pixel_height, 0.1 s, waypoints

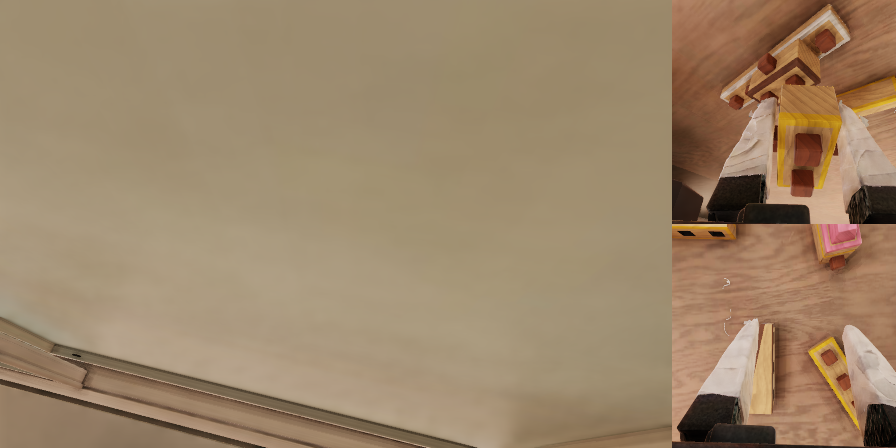R -290 833 374, 53 84 -14, -30 3 -95, 49. L -49 843 422, -11 98 19, -81 3 -59, 31. Camera 952, 0 89 46, 100 0 0

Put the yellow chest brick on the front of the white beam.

R159252122497497515501 L310218110496517500469
